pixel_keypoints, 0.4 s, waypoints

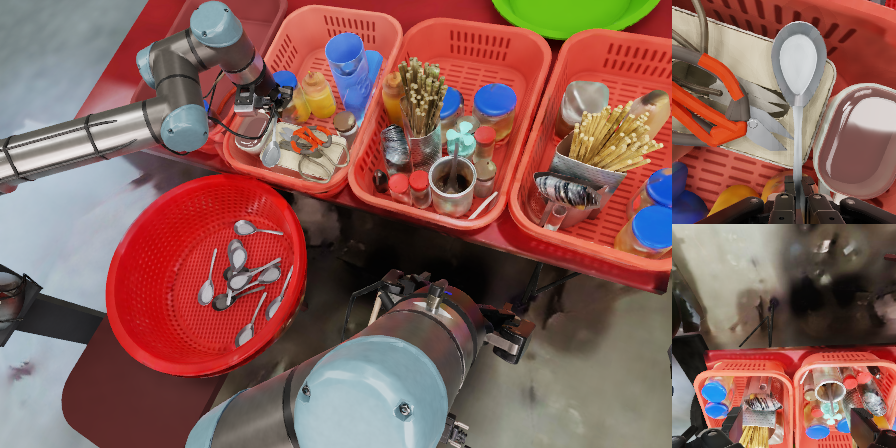R 144 81 532, 42 -8 90, -87 -32 37, 88. L -137 -258 1083, 22 26 94, -97 -2 23, 8. Camera 973, -22 -37 -90

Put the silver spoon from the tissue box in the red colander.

L357313350383359366393358367
